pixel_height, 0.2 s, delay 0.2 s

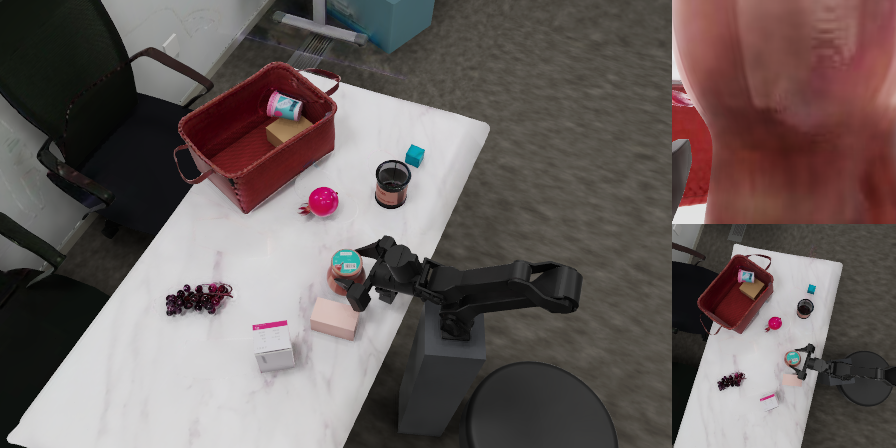R 27 1216 677, -79 41 45, -50 -1 -86, 86. Camera 1298, 0 84 55, 100 0 0

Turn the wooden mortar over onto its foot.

R348267080501500499441
